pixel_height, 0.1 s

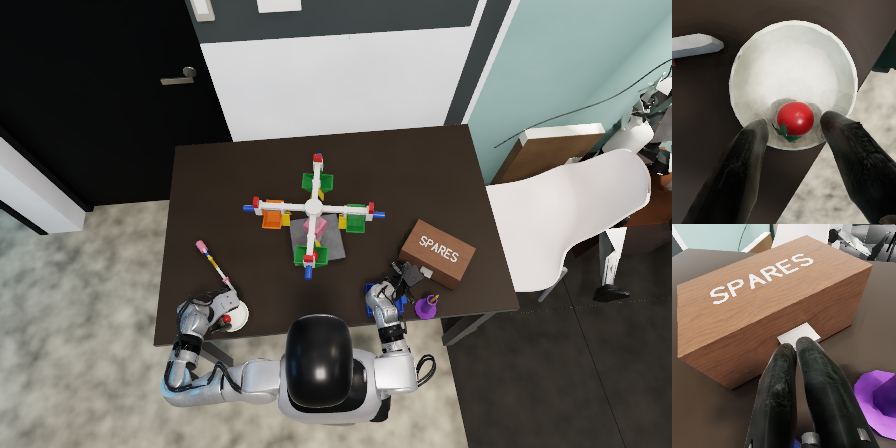R 245 1117 407, 74 43 52, 57 1 -82, 0. L -312 1157 286, 20 97 13, 57 -1 -82, 38. Camera 1198, 1 89 45, 100 -1 0

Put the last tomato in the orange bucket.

R419274082500500500500 L225320035500501499499
